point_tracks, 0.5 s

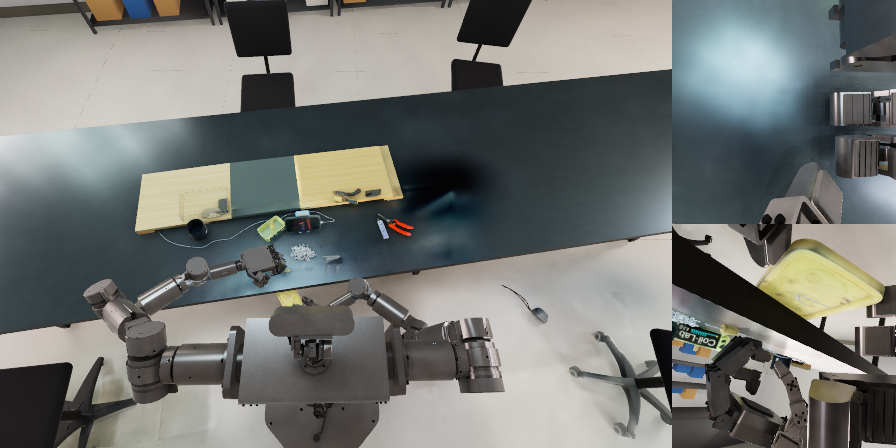R -164 326 1345, -56 -55 62, 83 -32 46, 67, tips -58 -53 144, -80 -135 144, -50 -142 139, -5 -90 64. L -261 206 1360, -5 70 71, 60 -55 58, 9, tips -57 97 112, -55 109 109, -30 131 119, -11 105 33. Camera 1317, 2 -47 -88
0: (310.3, 327.8, 1.271)
1: (285.2, 310.4, 1.325)
2: (304.4, 301.0, 1.365)
3: (-0.058, -0.053, 0.144)
4: (-0.080, -0.135, 0.144)
5: (-0.050, -0.142, 0.139)
6: (-0.005, -0.090, 0.064)
10: (268.6, 256.1, 1.275)
11: (274.0, 272.6, 1.369)
12: (268.8, 277.2, 1.352)
13: (-0.057, 0.097, 0.112)
14: (-0.055, 0.109, 0.109)
15: (-0.030, 0.131, 0.119)
16: (-0.011, 0.105, 0.033)

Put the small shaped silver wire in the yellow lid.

0: (310.3, 327.9, 1.271)
1: (285.3, 310.4, 1.325)
2: (304.3, 301.1, 1.365)
5: (-0.050, -0.143, 0.139)
6: (-0.006, -0.090, 0.064)
10: (269.6, 262.9, 1.264)
11: (274.9, 279.2, 1.357)
12: (269.6, 284.0, 1.340)
15: (-0.030, 0.131, 0.118)
16: (-0.011, 0.105, 0.032)
